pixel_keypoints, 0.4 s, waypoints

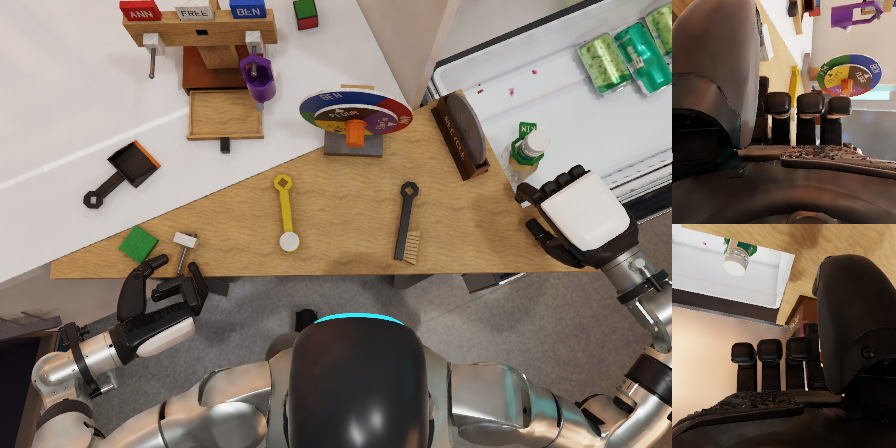R 283 -17 817, -57 -1 82, -48 -80 -35, 32, tips -64 76 186, -70 127 191, -56 85 122, -74 95 116, -93 101 109. L -246 65 860, 14 -76 63, -96 -27 -11, 31, tips -25 -70 196, -26 -122 202, -29 -83 134, -49 -87 131, -70 -93 128. Camera 878, 0 -18 -98

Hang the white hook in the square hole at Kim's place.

R768482500696506501682459499t500500500i500499500 L318659514336555515353562512t500494498i501506497
